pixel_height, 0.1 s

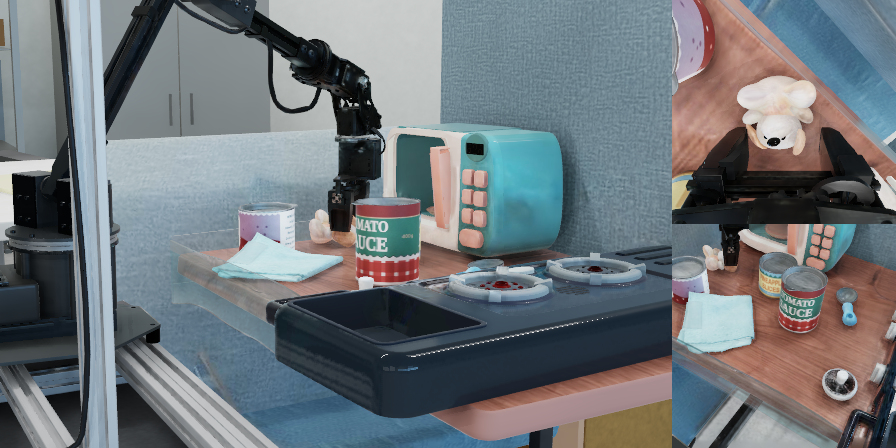R 16 213 1209, 0 100 1, 31 -1 95, 51. Camera 245, 0 18 98, 100 0 0

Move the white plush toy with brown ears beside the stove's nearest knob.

R349224024499500501500
